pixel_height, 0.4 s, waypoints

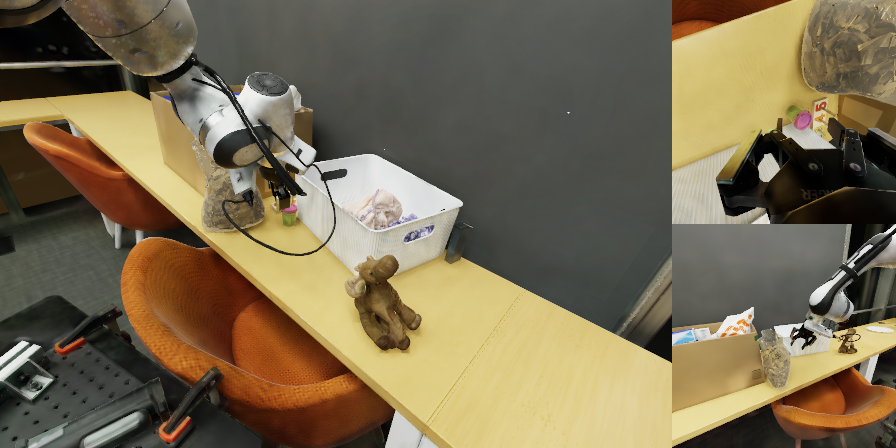R -124 411 769, -5 87 48, -41 -46 79, 68. Camera 537, 4 53 85, 100 -7 0

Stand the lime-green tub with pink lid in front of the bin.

R282197117501500499501
